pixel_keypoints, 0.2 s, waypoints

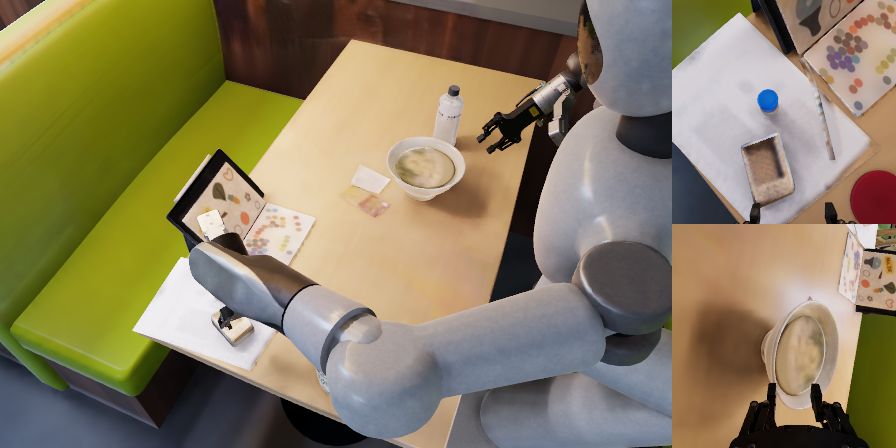R 363 -194 1241, -72 56 41, -69 -54 -48, 35. L -177 180 1031, -7 45 89, 89 -38 26, 68. Camera 987, 0 -65 -76

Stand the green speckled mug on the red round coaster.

R695330500658390501644367499 L420601473452634464405654473
